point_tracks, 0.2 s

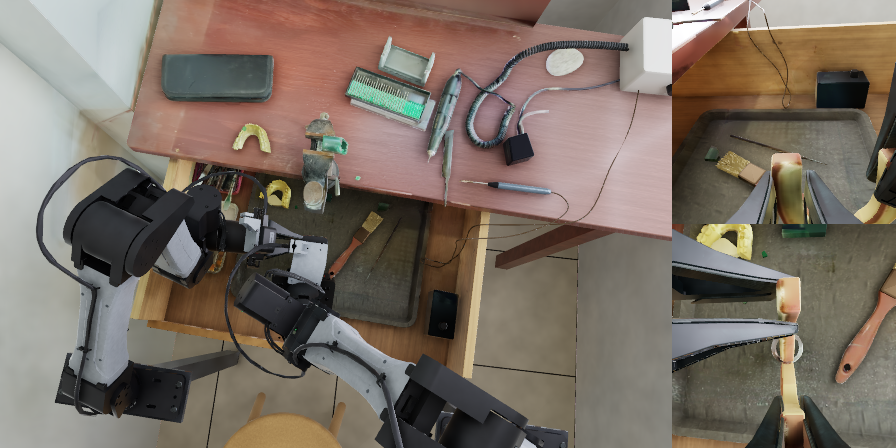R -59 87 896, -5 -35 93, 99 10 9, 9. L -66 35 908, 98 11 17, -8 98 -17, 17. Camera 871, 0 -20 -98
0: (301.7, 307.1, 0.784)
1: (294.5, 272.2, 0.895)
2: (310.6, 273.7, 0.897)
10: (232.0, 236.5, 0.888)
11: (298.6, 253.6, 0.905)
12: (300.5, 233.3, 0.912)

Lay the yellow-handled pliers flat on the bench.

0: (301.4, 306.9, 0.780)
1: (296.4, 271.9, 0.891)
2: (307.6, 273.1, 0.893)
10: (231.7, 237.7, 0.887)
11: (298.7, 251.9, 0.903)
12: (300.0, 240.8, 0.906)
